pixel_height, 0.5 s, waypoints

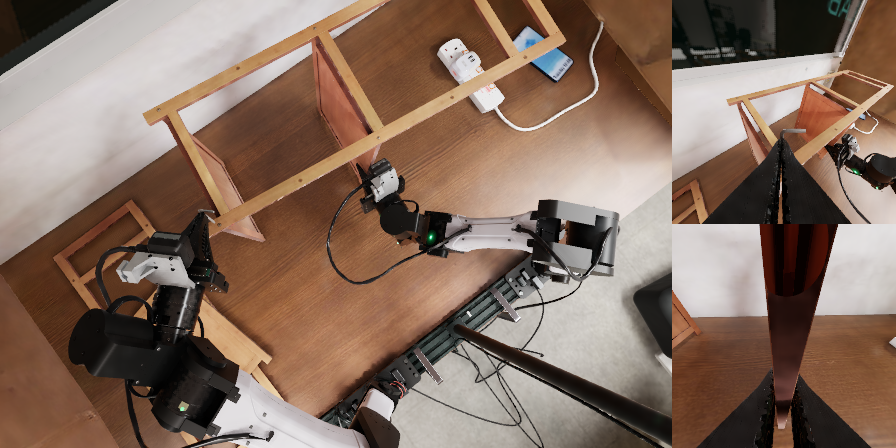R 67 833 220, -49 25 84, 86 -2 51, 10. L -182 538 63, 14 27 95, 99 -9 -12, 3. Camera 950, 1 99 11, 100 -1 0

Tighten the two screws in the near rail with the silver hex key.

R363167117500500500490 L293172438467428512497
